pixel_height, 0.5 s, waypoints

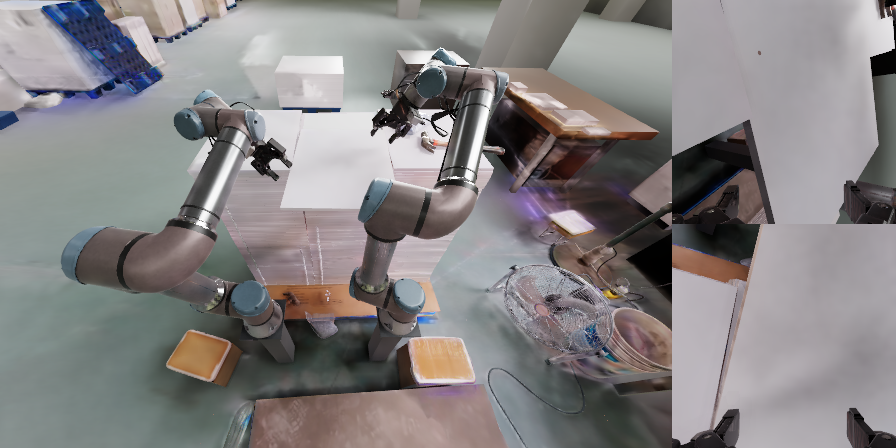R 178 464 849, -48 87 10, -86 -45 -23, 88. L -174 497 665, 70 68 -24, 64 -74 -22, 88. Camera 567, 1 75 66, 100 -1 0

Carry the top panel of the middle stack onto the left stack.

R386143106493496509500 L285173070
